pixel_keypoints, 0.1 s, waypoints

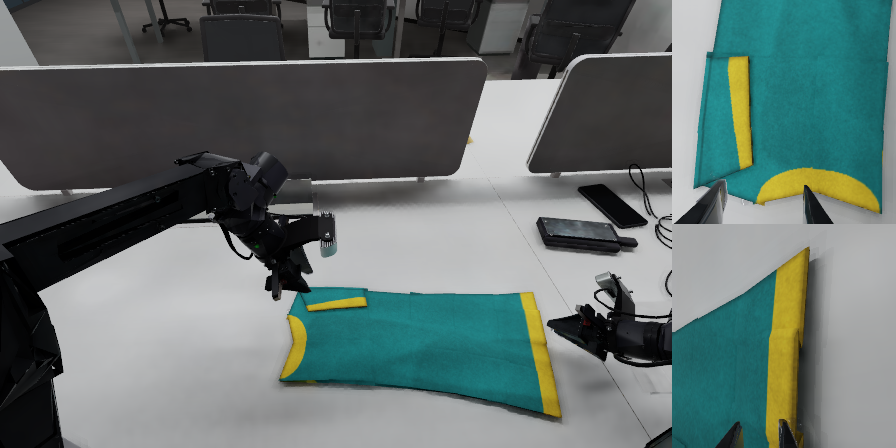R 395 185 634, -51 9 86, 72 58 37, 19. L -51 93 600, 49 63 60, 3 67 -74, 40. Camera 621, 0 -72 -69

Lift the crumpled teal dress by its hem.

R803674501714644498728664504 L426517501469601504470563497
